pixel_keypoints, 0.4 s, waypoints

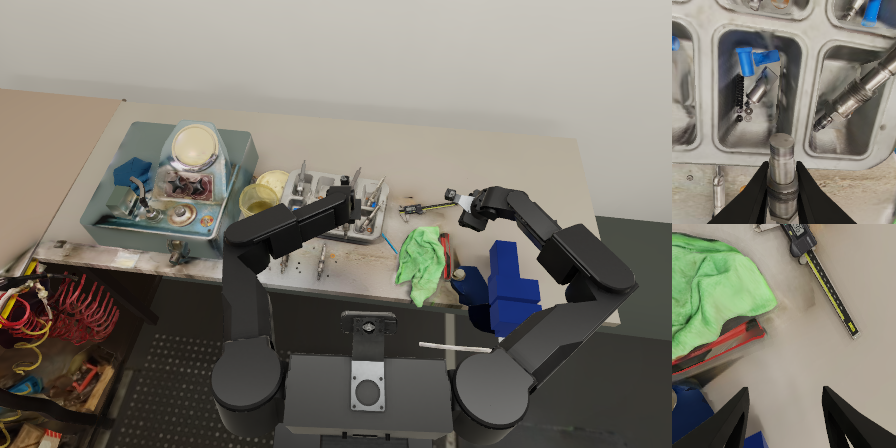R 380 -21 1215, -13 21 97, 42 -87 24, 49. L 32 -10 1285, 11 39 92, 99 1 -13, 18. Camera 1175, -1 -52 -85

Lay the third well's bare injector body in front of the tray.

R648475500624507499634472501 L511506461516538459508537457
